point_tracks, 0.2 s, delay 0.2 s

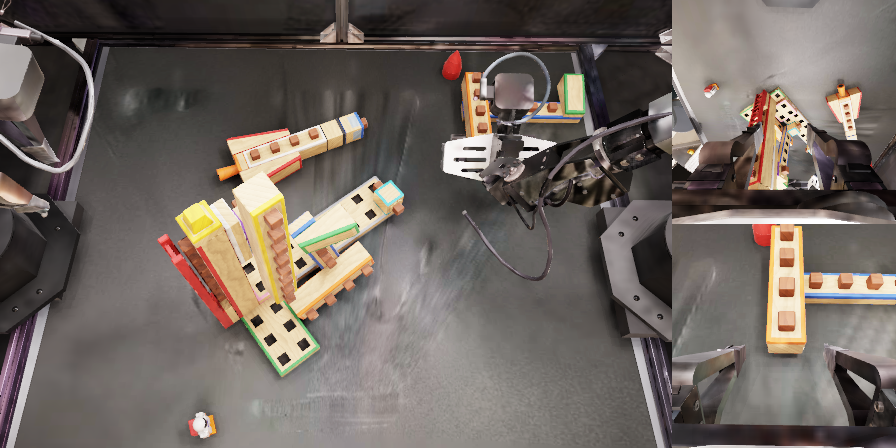R 221 -120 811, 2 -36 93, 100 0 -2, 64. L -280 -41 505, 32 39 87, -1 -91 41, 44. Camera 729, 0 -41 -91
0: (502.5, 165.8, 0.699)
1: (453.2, 145.4, 0.811)
2: (508.6, 145.3, 0.810)
10: (-84.5, 107.4, 0.401)
11: (48.8, 152.0, 0.518)
12: (34.4, 210.5, 0.492)

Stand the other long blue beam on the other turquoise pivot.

0: (500.1, 162.4, 0.712)
1: (452.5, 142.9, 0.825)
2: (506.5, 143.0, 0.824)
10: (-84.6, 107.5, 0.401)
11: (48.8, 151.9, 0.518)
12: (34.2, 210.7, 0.492)
